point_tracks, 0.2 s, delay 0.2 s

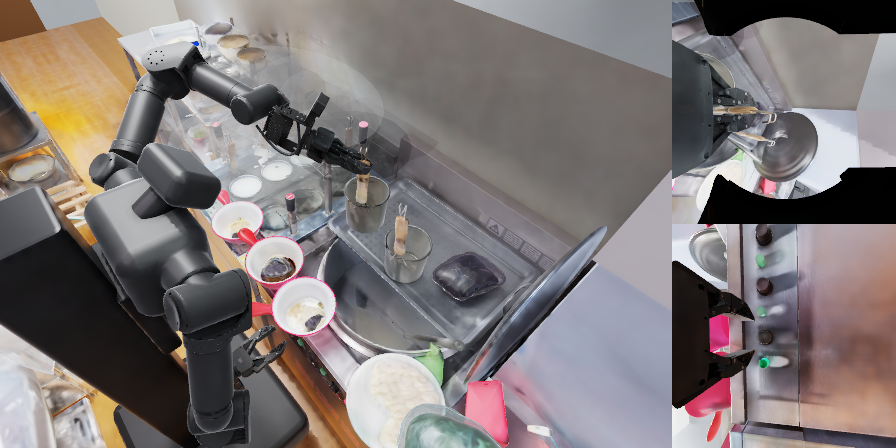R -187 355 1209, 76 -50 41, -64 -58 49, 59. L 79 -149 986, 90 41 15, -21 70 -68, 14. Camera 1078, 0 -66 -76
0: (245.7, 358.6, 1.160)
1: (285.0, 343.6, 1.190)
2: (271.0, 325.7, 1.228)
10: (324.8, 146.8, 0.969)
11: (365.3, 170.9, 0.975)
12: (367.3, 163.1, 0.998)

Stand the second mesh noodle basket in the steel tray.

0: (245.6, 358.7, 1.160)
1: (285.0, 343.8, 1.189)
2: (270.9, 325.7, 1.229)
10: (331.1, 165.0, 1.023)
11: (369.3, 187.0, 1.032)
12: (370.6, 182.5, 1.046)
